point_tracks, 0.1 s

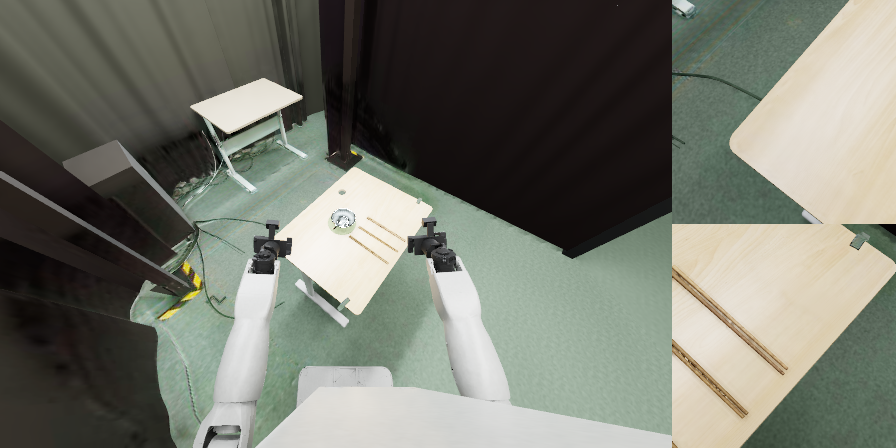R 338 51 838, 7 -31 95, 99 -11 -10, 89. L -238 61 841, -10 -30 95, 99 9 13, 90. Base. Camera 999, 1 -57 -82
0: (432.5, 249.7, 0.724)
1: (407.3, 238.2, 0.843)
2: (435.7, 235.4, 0.832)
10: (269.9, 252.2, 0.727)
11: (289.9, 240.5, 0.848)
12: (261.7, 238.3, 0.834)
base: (0.000, 0.000, 0.000)

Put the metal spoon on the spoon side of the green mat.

10: (269.8, 252.2, 0.727)
11: (289.9, 240.5, 0.848)
12: (261.7, 238.3, 0.834)
base: (0.005, -0.006, 0.021)
